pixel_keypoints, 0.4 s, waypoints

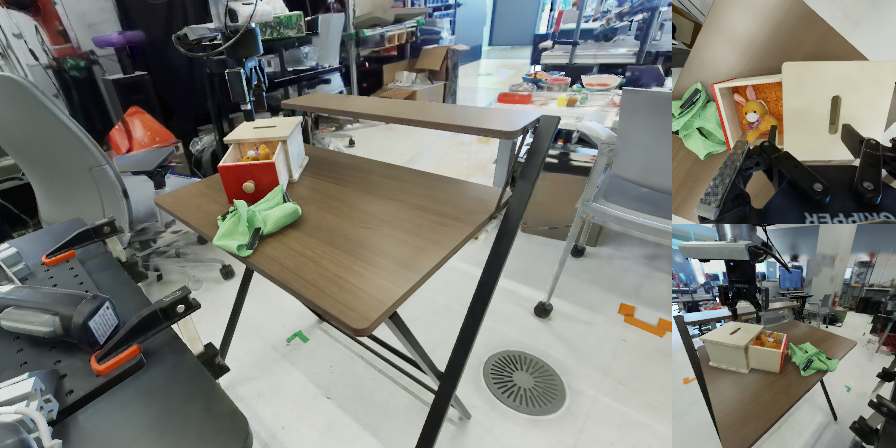R -172 -237 775, 8 85 53, 14 -53 84, 78. Camera 323, -9 -86 -50

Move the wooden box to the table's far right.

R412281540416376538430358529
